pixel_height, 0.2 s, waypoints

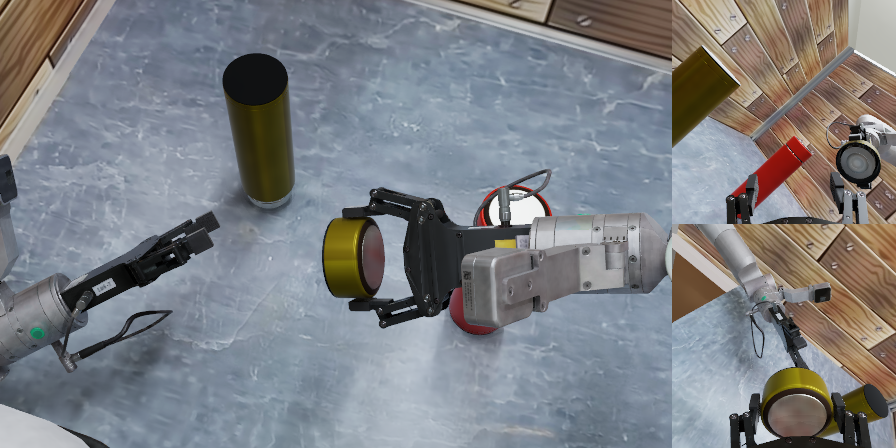R 28 584 283, -91 39 16, -8 -55 83, 68. L -123 667 349, 89 -25 38, 6 -76 -65, 69. Camera 865, 1 88 47, 100 -1 0

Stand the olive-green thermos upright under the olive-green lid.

R374255283501496488459 L198222177508497508501
